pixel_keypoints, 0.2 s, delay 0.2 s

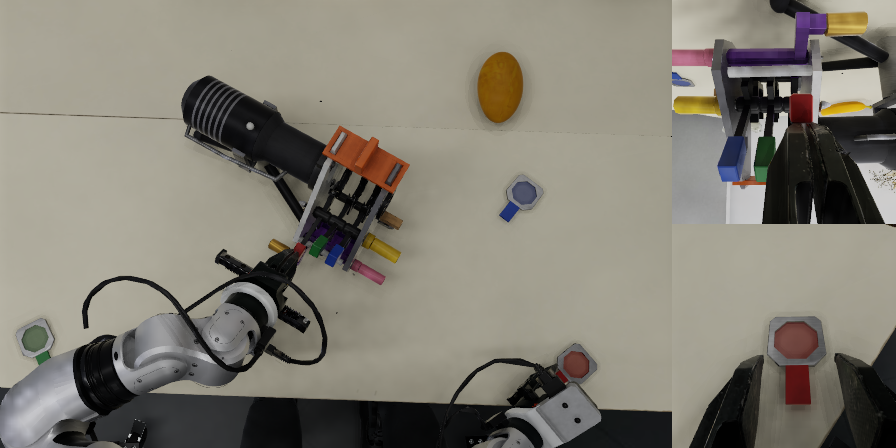R 295 206 774, 68 -40 62, 62 76 -19, 38. L -54 39 713, 36 -48 80, -87 -48 10, 0. Camera 840, 0 -25 -97

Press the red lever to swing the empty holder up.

R682823499710708500744767499 L408653546448557538461569538
